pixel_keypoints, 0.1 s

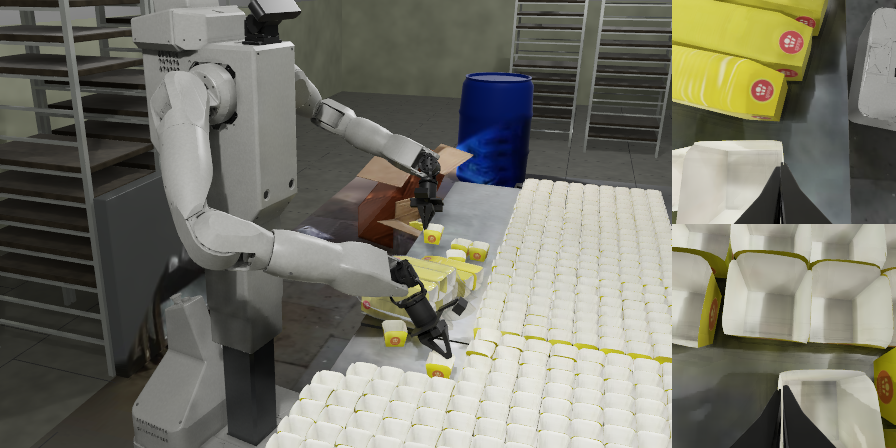R 258 302 1568, 53 85 4, -33 25 -91, 1. L 286 11 2160, -11 96 -25, -95 -2 32, 0. Base. Camera 880, 0 -94 -34

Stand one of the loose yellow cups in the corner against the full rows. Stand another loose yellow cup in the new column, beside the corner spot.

R582630501610692499609696503 L591452500587505499591505501
